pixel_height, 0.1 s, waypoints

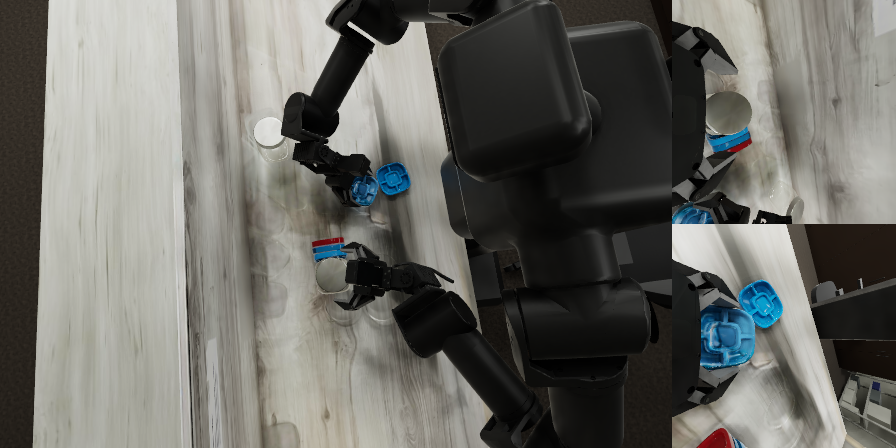R 83 989 286, 66 71 -25, -36 0 -93, 89. L 3 856 45, -76 64 9, 12 0 99, 107. Camera 1024, 0 98 19, 100 0 0

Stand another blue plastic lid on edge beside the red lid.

R363191036498497503489 L337275175500500500500
